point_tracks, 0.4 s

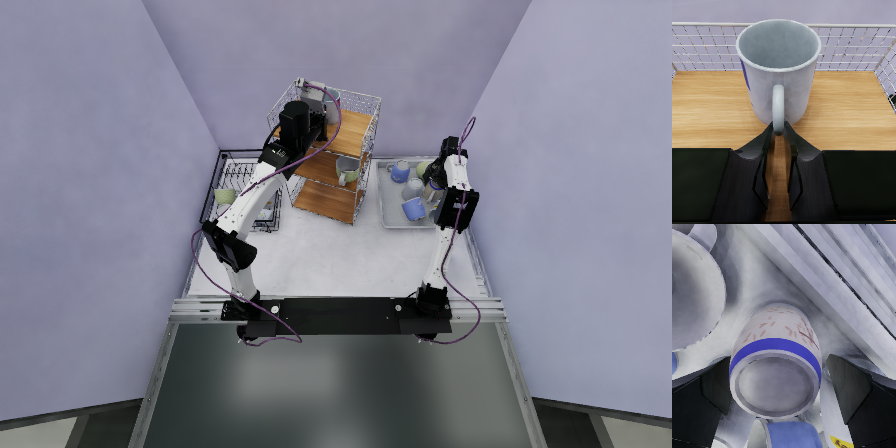R 455 -166 1120, 29 22 93, 69 62 -36, 91. L -35 -320 764, 36 -77 53, 93 31 -18, 8. Camera 956, -1 -50 -87
0: (439.3, 176.7, 1.008)
1: (426.6, 180.4, 1.140)
2: (447.2, 194.3, 1.099)
10: (308.3, 143.1, 0.700)
11: (328.8, 121.0, 0.761)
12: (320.4, 118.9, 0.766)

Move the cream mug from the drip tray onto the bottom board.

0: (438.8, 177.1, 1.015)
1: (425.8, 180.5, 1.147)
2: (446.4, 194.4, 1.108)
10: (306.1, 145.1, 0.696)
11: (325.6, 123.0, 0.759)
12: (319.6, 121.5, 0.763)
